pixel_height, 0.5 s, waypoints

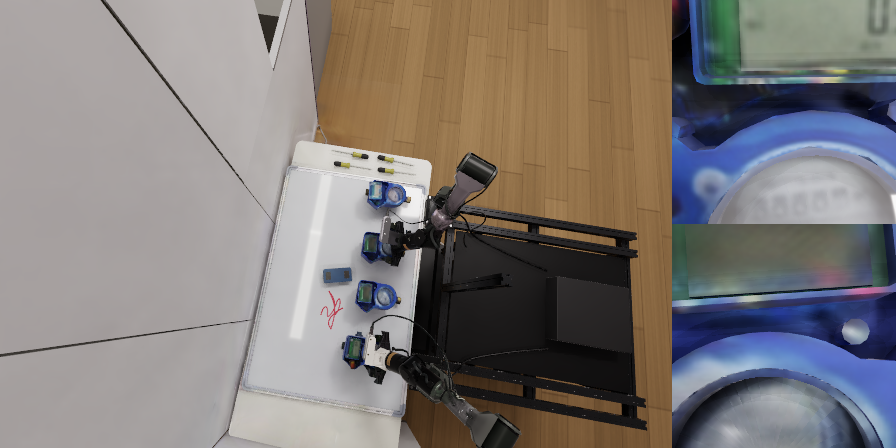R 184 1196 215, -45 89 6, 17 2 98, 100. L 115 1201 -163, -46 88 9, 19 0 98, 82. Camera 1288, 0 97 24, 100 0 0

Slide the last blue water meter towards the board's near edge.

R386245093500500500501 L373353094502499503459
